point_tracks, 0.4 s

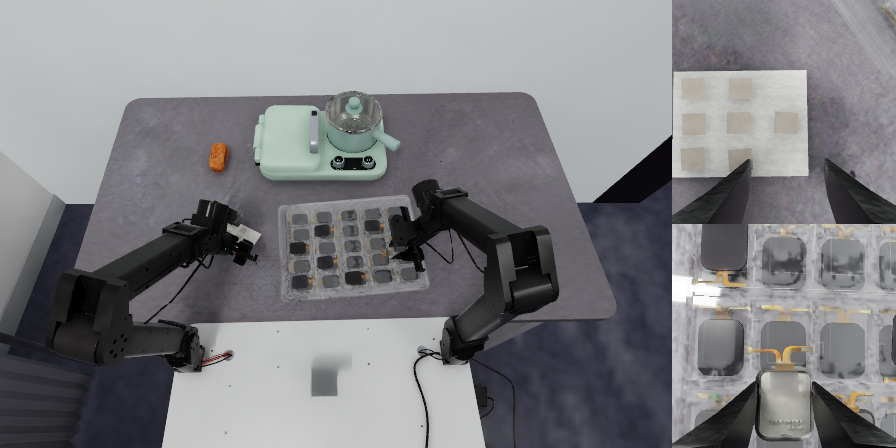R 151 70 952, -43 47 77, -13 -87 47, 34. L -252 59 958, 17 12 98, 89 41 -21, 45. Camera 916, 2 -48 -88
0: (423.2, 229.6, 0.859)
1: (396.7, 260.7, 0.939)
2: (392.6, 241.8, 0.964)
10: (215.9, 243.9, 0.840)
11: (249.1, 252.0, 0.951)
12: (228.2, 241.6, 0.964)

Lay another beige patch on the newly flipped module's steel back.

0: (412.4, 232.1, 0.867)
1: (386.8, 261.6, 0.948)
2: (383.4, 245.2, 0.970)
10: (221.2, 239.1, 0.859)
11: (251.1, 247.0, 0.970)
12: (235.9, 238.4, 0.981)
